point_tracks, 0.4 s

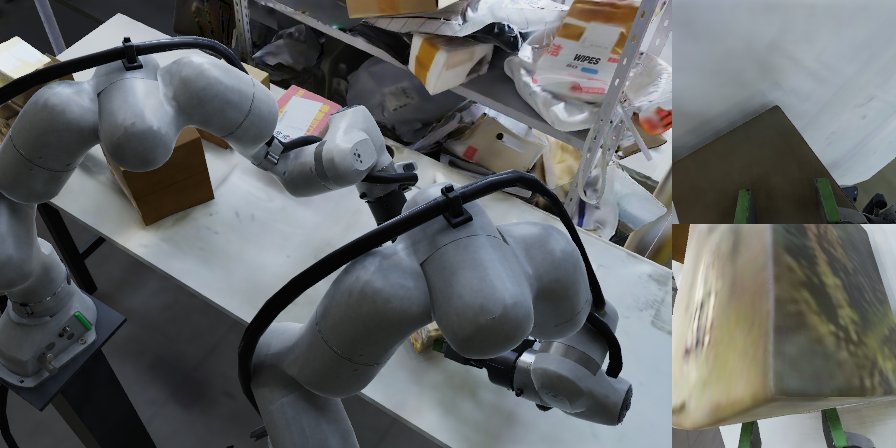R 206 232 1329, -73 -15 66, 64 18 75, 41. L 163 82 1424, 42 87 24, 90 -38 -20, 40. Camera 1260, 0 -61 -79
0: (500.1, 364.0, 1.249)
1: (435.7, 345.1, 1.306)
2: (452.5, 346.6, 1.352)
10: (392.0, 212.4, 1.395)
11: (429.2, 258.6, 1.418)
12: (402.1, 269.4, 1.430)

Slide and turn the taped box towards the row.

0: (478.3, 346.0, 1.268)
1: (420.3, 320.4, 1.335)
2: (438.7, 325.4, 1.376)
10: (401.4, 195.5, 1.421)
11: (432.6, 246.4, 1.435)
12: (404.7, 253.6, 1.451)
